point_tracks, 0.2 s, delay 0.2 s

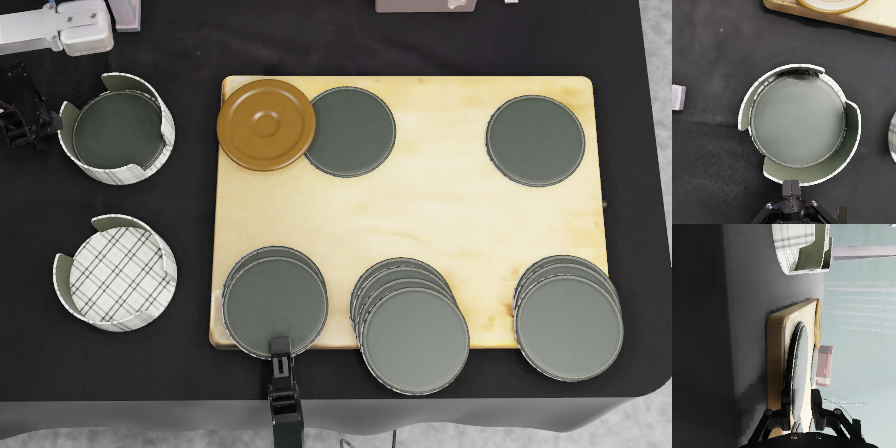R -52 128 834, -11 -83 55, -5 -55 -84, 19. L -301 -106 905, 27 22 94, 24 93 -29, 0. Camera 873, -2 -29 -96
0: (292.0, 479.2, 0.768)
1: (284.5, 364.7, 0.851)
2: (280.4, 347.8, 0.818)
10: (-25.4, 79.4, 0.793)
11: (51.2, 131.4, 0.902)
12: (48.6, 114.5, 0.908)

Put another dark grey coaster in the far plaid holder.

0: (288.9, 469.2, 0.750)
1: (279.9, 348.7, 0.824)
2: (277.6, 339.7, 0.807)
10: (-25.6, 79.6, 0.793)
11: (51.2, 131.5, 0.902)
12: (48.6, 114.5, 0.908)
